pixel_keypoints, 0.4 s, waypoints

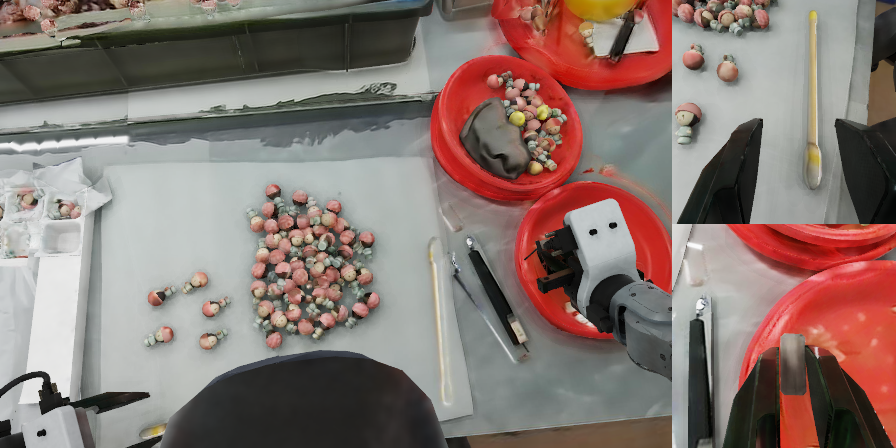R 242 32 645, -21 -36 91, 95 -28 11, 13. L -196 202 589, 81 -12 57, 34 90 -29, 40. Camera 675, 0 -30 -95

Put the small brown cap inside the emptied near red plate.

R802625516719552514735543512 L171851493312830488295738490
